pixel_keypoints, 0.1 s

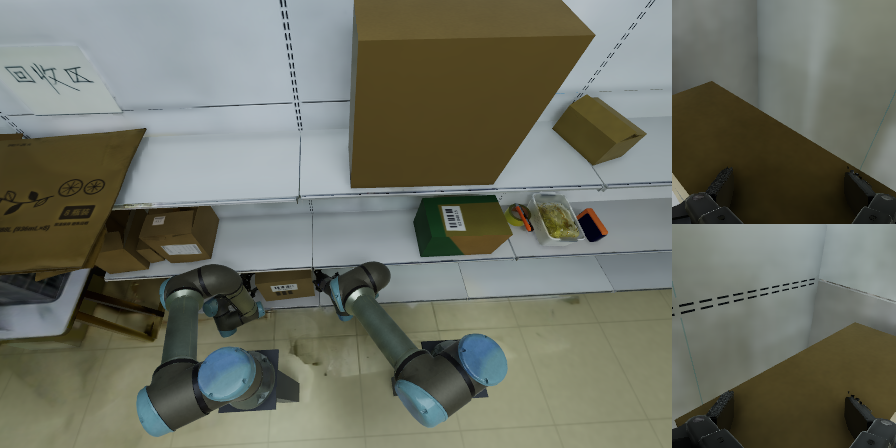R -127 266 1596, -49 -18 85, 9 96 25, 88. L -422 297 1580, 47 -28 84, -9 -96 -27, 88. Camera 1757, -1 -53 -85

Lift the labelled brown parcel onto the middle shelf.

R487584496476559496478586497 L406598497421569497425596497
